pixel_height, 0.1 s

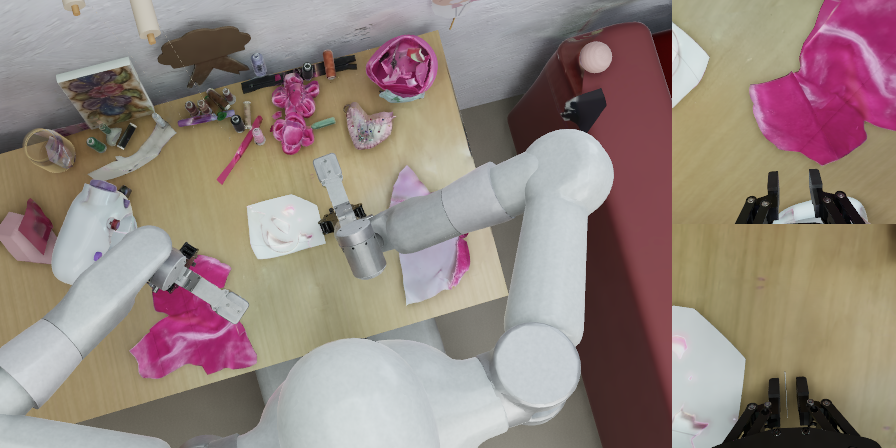R -2 1471 206, -16 91 38, 92 0 40, 13. L -275 1359 85, 0 100 0, -52 0 -86, 24. Camera 1484, 0 99 12, 100 0 0

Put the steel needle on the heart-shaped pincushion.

R338212010499500500491 L185270125500500500501
